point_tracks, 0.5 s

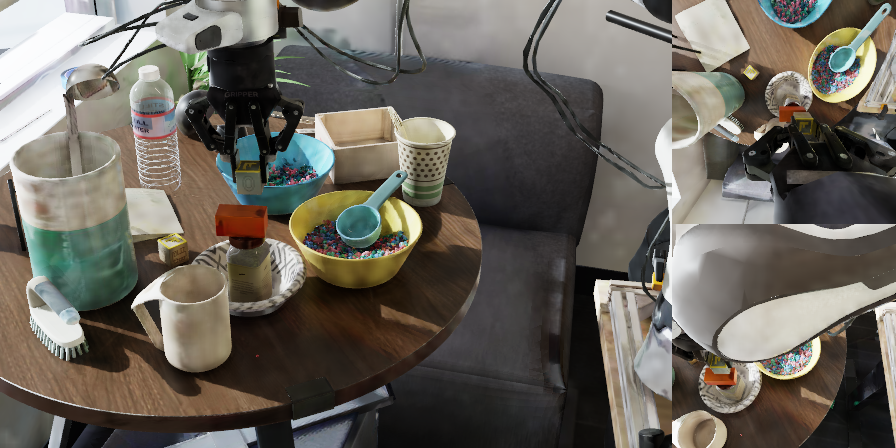R -101 -62 1117, 2 87 49, 100 2 -8, 29. Camera 730, 0 -85 -53
0: (242.8, 75.2, 1.058)
1: (229.6, 171.1, 1.119)
2: (270.9, 171.6, 1.115)

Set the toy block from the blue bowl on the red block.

0: (238.0, 78.8, 1.052)
1: (234.8, 173.3, 1.115)
2: (251.8, 174.1, 1.114)
